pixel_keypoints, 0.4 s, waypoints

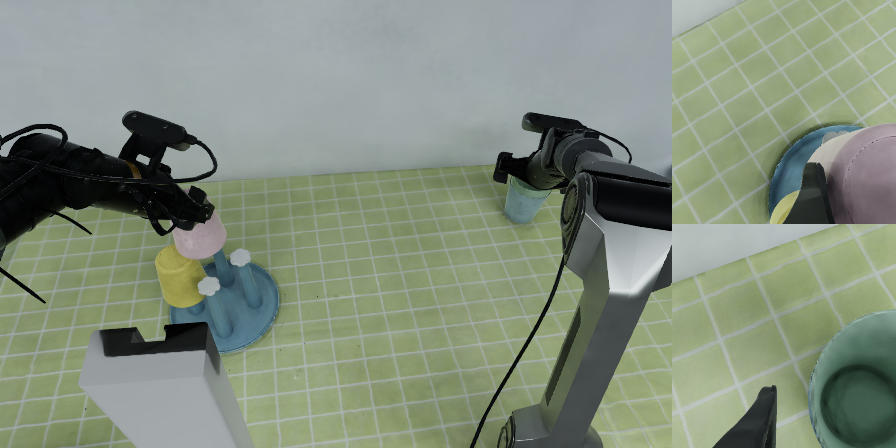R 362 -80 895, 17 11 98, 96 22 -19, 99. L -203 -29 671, 26 11 96, 90 34 -28, 58. Camera 727, 0 -65 -76

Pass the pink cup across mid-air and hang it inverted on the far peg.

R714411504662420504732440504 L323455594390483583354462575
